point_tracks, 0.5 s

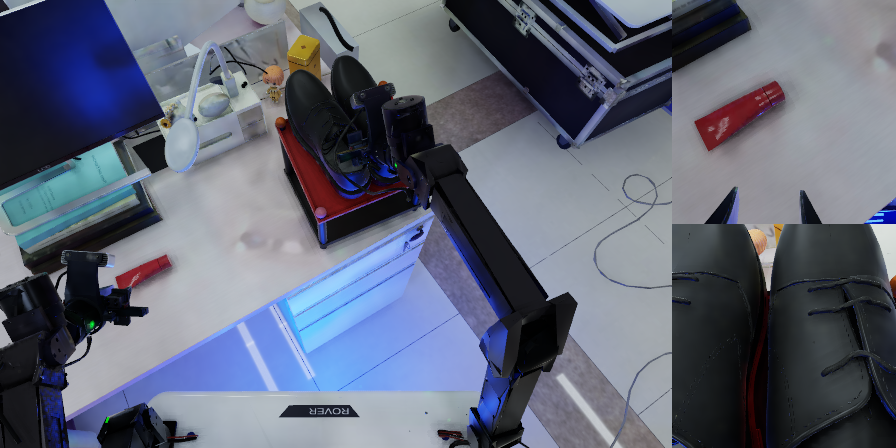R 51 -164 824, -36 -37 86, 91 -33 24, 34. L -378 120 764, 6 -24 97, 100 5 -4, 29. Camera 908, -1 -46 -89
0: (393.3, 151.1, 0.721)
1: (350.1, 140.6, 0.817)
2: (375.8, 132.5, 0.830)
10: (75.7, 325.1, 0.648)
11: (132.9, 293.9, 0.763)
12: (105.4, 292.3, 0.765)

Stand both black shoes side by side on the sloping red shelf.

0: (395.9, 158.7, 0.723)
1: (353.4, 151.4, 0.823)
2: (379.1, 143.5, 0.836)
10: (75.7, 325.2, 0.648)
11: (133.2, 294.0, 0.763)
12: (105.0, 292.4, 0.766)
